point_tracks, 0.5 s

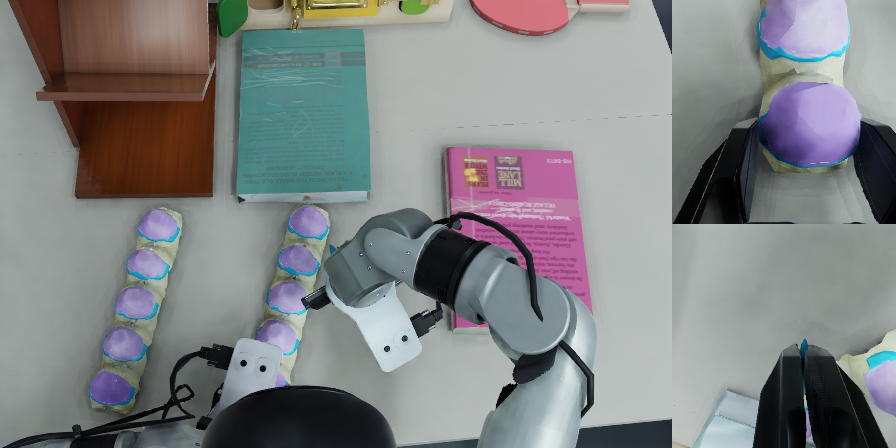R 25 79 851, 2 24 97, -86 50 -10, 3. L -79 178 843, 14 -24 96, 96 26 -7, 45. Camera 854, 5 -42 -91
0: (359.7, 276.4, 0.734)
1: (367.3, 288.9, 0.852)
2: (349.6, 299.4, 0.850)
10: (237.5, 437.9, 0.728)
11: (293.4, 390.8, 0.841)
12: (237.8, 374.6, 0.846)

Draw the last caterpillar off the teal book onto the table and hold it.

0: (351.5, 289.1, 0.757)
1: (367.1, 293.1, 0.875)
2: (356.3, 306.4, 0.874)
10: (237.7, 438.7, 0.728)
11: (290.2, 392.3, 0.842)
12: (239.5, 377.5, 0.846)
